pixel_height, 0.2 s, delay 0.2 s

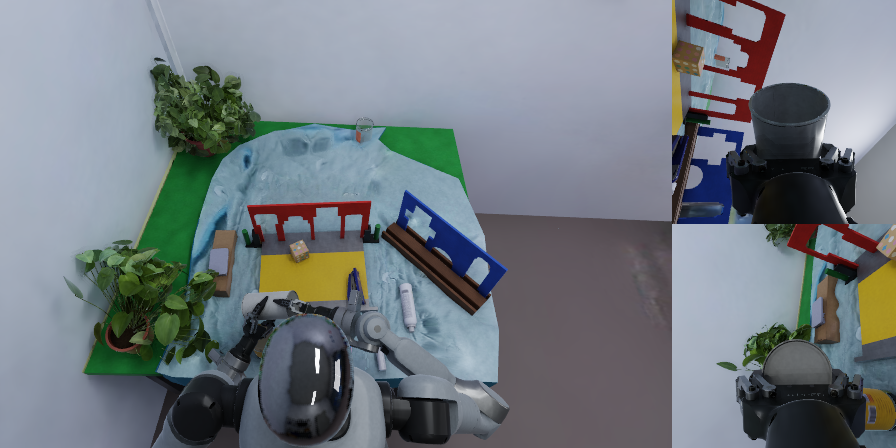R -154 1134 456, -89 29 36, 35 93 12, 82. L -182 1143 469, 50 -30 81, -35 -93 -12, 82. Camera 1397, 1 84 55, 100 -1 0

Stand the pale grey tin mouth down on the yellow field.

R282304263499500501459 L273301253500500500465
